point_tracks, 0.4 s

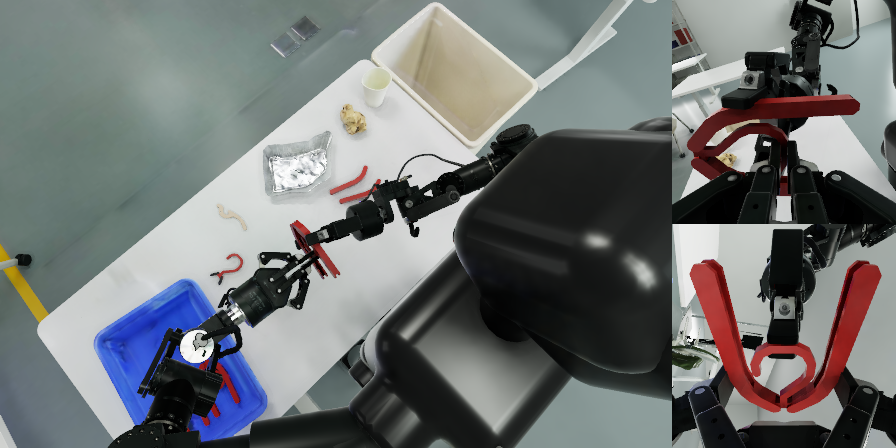R -67 36 800, -89 31 -33, 30 -14 -94, 84. L -48 64 802, 74 -55 38, 57 82 7, 8. Camera 1121, 0 -26 -96
0: (356.0, 223.6, 0.840)
1: (295.1, 245.6, 0.849)
2: (307.4, 240.4, 0.750)
10: (260.0, 296.1, 0.756)
11: (315.2, 263.4, 0.803)
12: (306.9, 251.6, 0.801)

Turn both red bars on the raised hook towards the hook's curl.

0: (358.9, 228.2, 0.840)
1: (298.5, 250.5, 0.847)
2: (310.6, 246.0, 0.753)
10: (259.9, 296.0, 0.756)
11: (314.0, 261.8, 0.803)
12: (308.0, 253.3, 0.801)
